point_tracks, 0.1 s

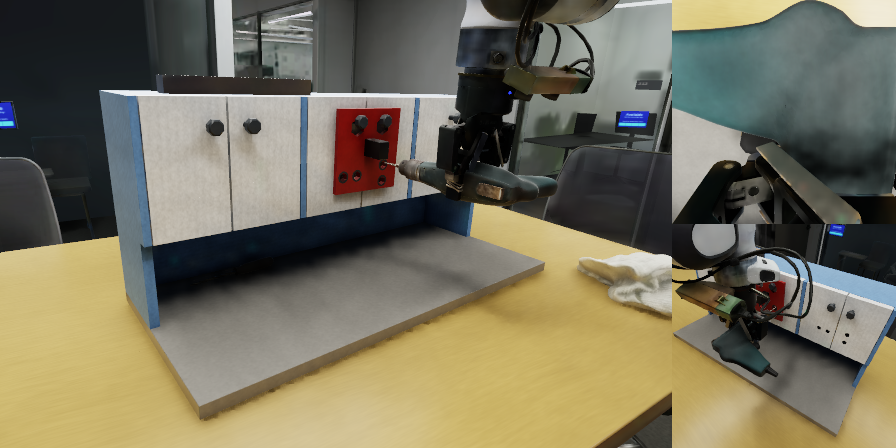R 195 -47 640, -5 94 35, -80 17 -58, 68. Camera 360, 3 -95 -31
0: (482.9, 107.8, 0.598)
1: (487.1, 188.2, 0.666)
2: (449.7, 196.2, 0.615)

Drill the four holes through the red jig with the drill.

0: (481.9, 106.6, 0.598)
1: (478.5, 189.7, 0.651)
2: (457.9, 193.5, 0.623)
